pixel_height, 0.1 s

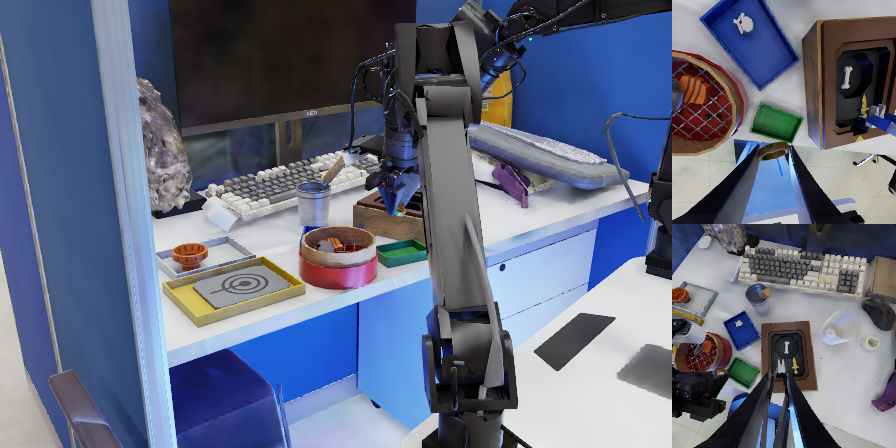R 171 247 1117, -51 78 36, 59 2 81, 21. L 102 350 1002, -2 97 25, 65 -18 74, 34. Camera 450, 0 36 93, 100 0 0

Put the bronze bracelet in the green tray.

R433128203500500500479 L398220071496502500466
